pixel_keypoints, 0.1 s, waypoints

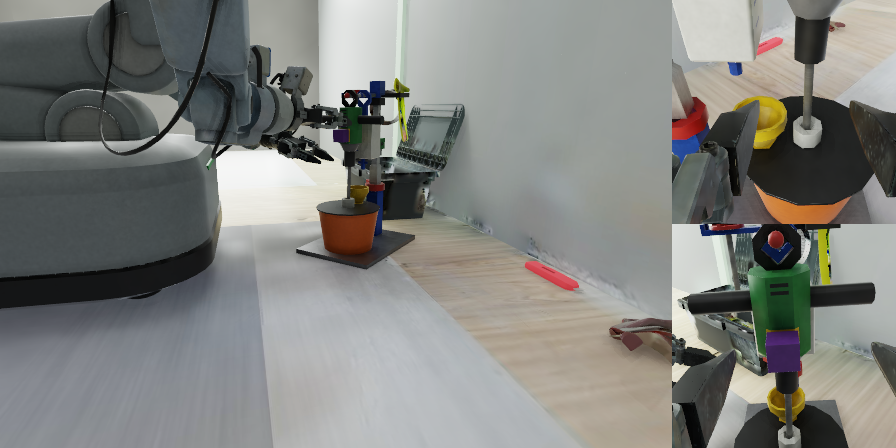R -7 -203 819, 55 -10 83, 83 15 -54, 81. L -29 -152 968, 79 43 -43, -56 23 -79, 51. Camera 331, 0 -96 -27

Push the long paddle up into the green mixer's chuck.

R454335479471346484515348480 L447376507474404505494399511
